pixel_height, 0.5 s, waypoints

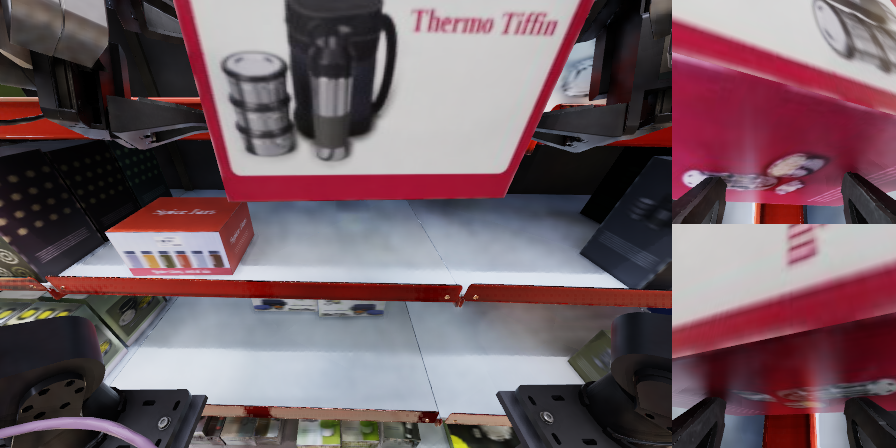R 150 -1 228, -84 24 48, -3 -91 41, 61. L -98 -4 216, 86 21 47, -1 92 -39, 59. Camera 691, 0 53 85, 100 -1 0

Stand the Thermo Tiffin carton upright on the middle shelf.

R491135657513484512499 L241136654514514490501
